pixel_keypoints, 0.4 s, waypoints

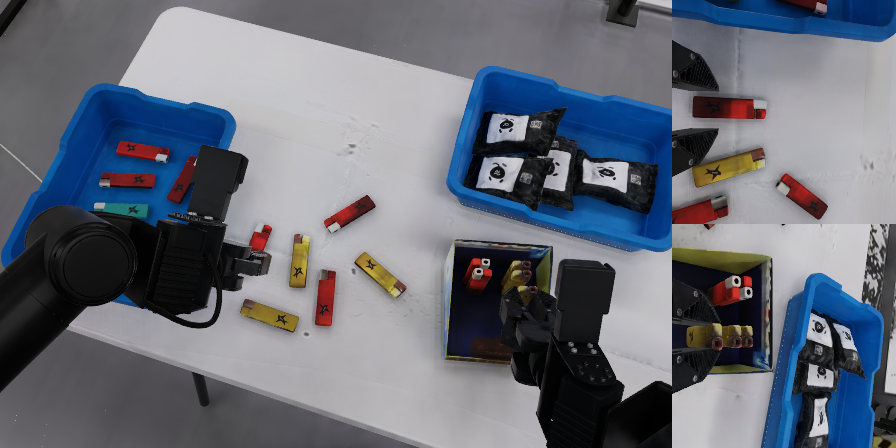R 239 96 827, 5 -33 94, 100 7 -3, 23. L -125 44 894, 15 2 99, 96 24 -15, 36. Camera 874, 0 -44 -90

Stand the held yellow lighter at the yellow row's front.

R709683513673610511699613511 L382557509430559508388540508
